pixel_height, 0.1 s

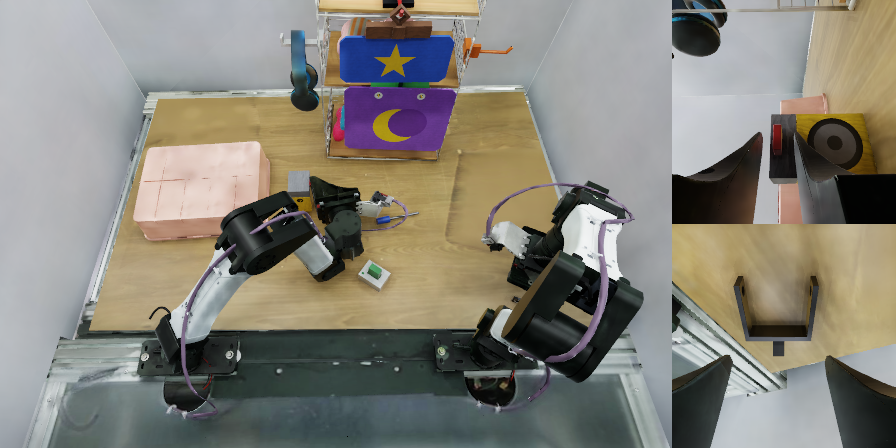R 416 787 300, 0 100 0, 43 0 90, 81. L -63 778 545, -22 -1 98, 0 100 1, 26. Camera 861, -2 87 49, 100 2 0

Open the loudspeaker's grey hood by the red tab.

R546281074500500500501 L317184083500500500474
